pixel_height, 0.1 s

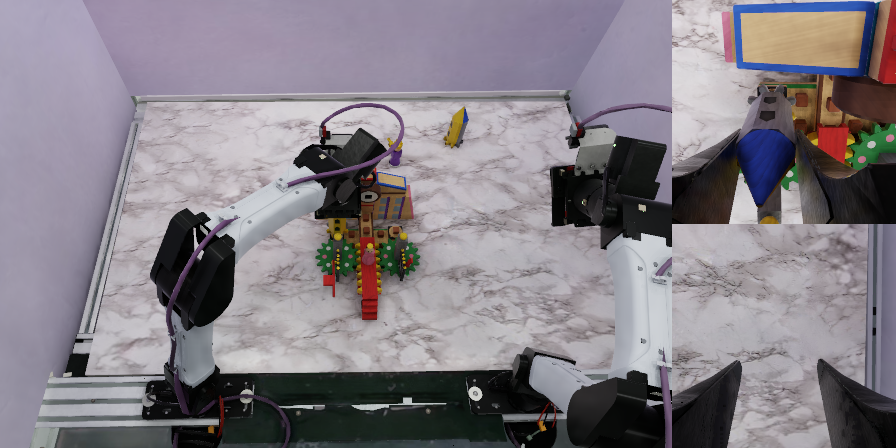R 422 720 451, 11 70 70, 98 -17 2, 56. L 5 826 504, 0 86 51, 100 -1 1, 36. Camera 944, 0 87 50, 100 0 0

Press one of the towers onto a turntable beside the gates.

R572206224500500500501 L337210121501501499464
